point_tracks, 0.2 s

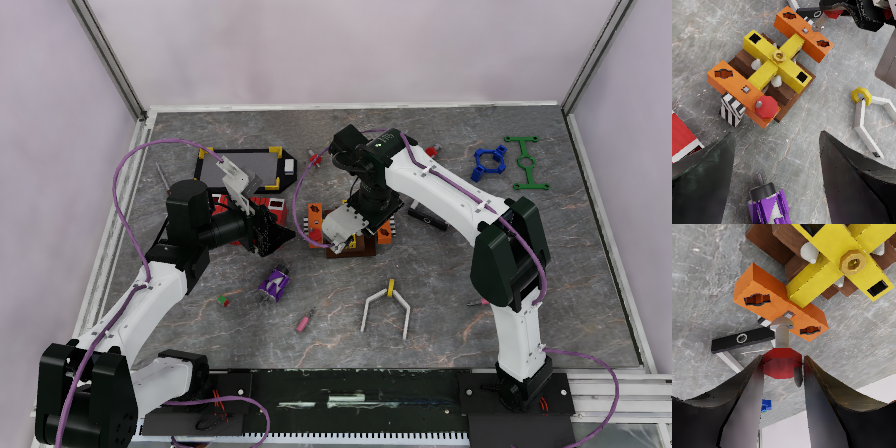R 91 -25 963, -4 43 90, -71 -64 28, 27. L -108 1 910, 79 -31 53, 61 48 -63, 59. Camera 956, -3 -50 -86
0: (388.2, 181.8, 0.855)
1: (388.8, 219.2, 0.957)
2: (371.8, 204.5, 0.970)
10: (223.6, 244.9, 0.847)
11: (291.5, 234.7, 0.885)
12: (269.6, 214.9, 0.935)

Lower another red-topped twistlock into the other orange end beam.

0: (391.9, 188.1, 0.852)
1: (390.4, 224.4, 0.953)
2: (377.8, 214.6, 0.963)
10: (223.6, 244.8, 0.847)
11: (291.6, 234.7, 0.885)
12: (269.6, 214.6, 0.935)
